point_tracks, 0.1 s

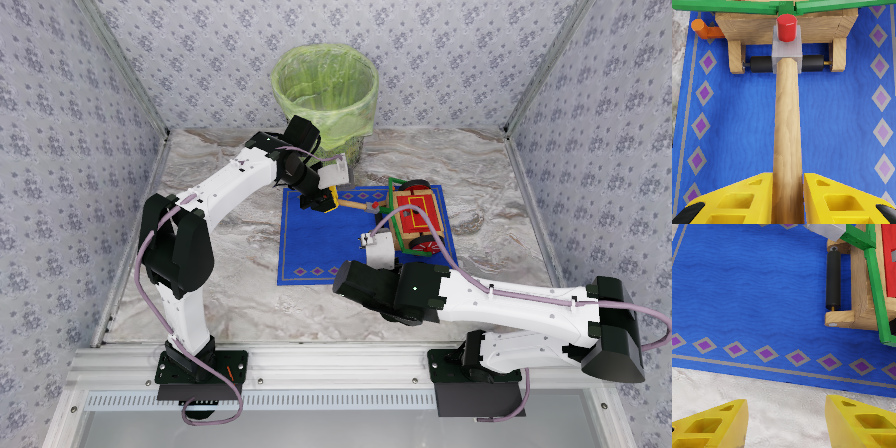R 77 94 735, -10 -20 97, 99 -14 8, 39. L -6 -57 834, 59 37 72, 6 87 -49, 14. Camera 853, -1 -50 -87
0: (385.8, 289.4, 0.618)
1: (358.3, 269.9, 0.732)
2: (385.6, 265.8, 0.737)
10: (300.8, 177.4, 0.747)
11: (333.9, 206.3, 0.825)
12: (333.1, 194.6, 0.842)

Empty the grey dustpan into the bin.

0: (385.9, 289.4, 0.618)
1: (358.4, 269.9, 0.732)
2: (385.7, 265.8, 0.737)
10: (311.9, 178.8, 0.759)
11: (344.6, 204.4, 0.839)
12: (344.1, 197.6, 0.848)
